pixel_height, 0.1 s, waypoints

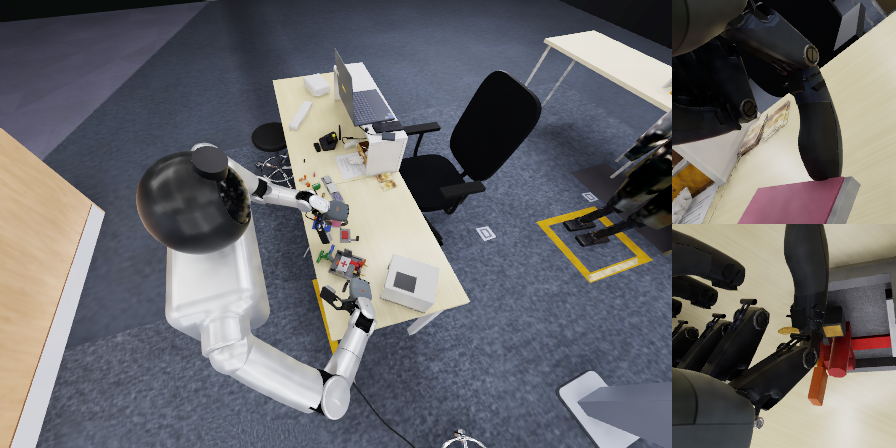R 34 1010 334, -34 94 2, 6 0 100, 33, tips 22 90 50, 6 149 132, -22 87 78, -43 102 82, -63 120 75. L 7 982 656, 3 97 26, -100 1 9, 40, tips 20 -58 59, 15 -142 139, -18 -101 59, -38 -117 63, -56 -130 67. Camera 1081, 0 83 56, 100 0 0

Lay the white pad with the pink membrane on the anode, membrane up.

R343296071501501499507t500501499i500498500 L337229099500500500460t500500499i500500500
